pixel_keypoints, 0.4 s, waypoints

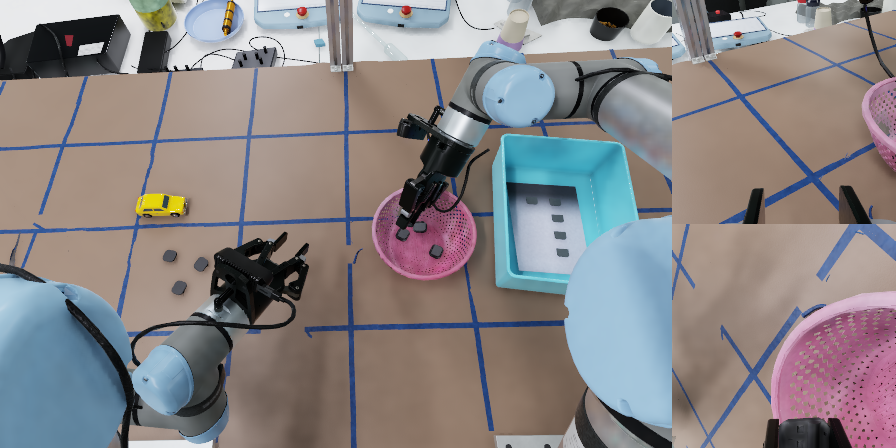R 133 -6 750, -40 81 43, 60 -12 79, 29. L -76 36 710, 47 -55 69, 86 45 -23, 42. Camera 806, -5 -42 -91

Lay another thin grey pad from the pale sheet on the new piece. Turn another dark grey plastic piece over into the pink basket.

R613442486589502571597497528 L386572506439546537414524535
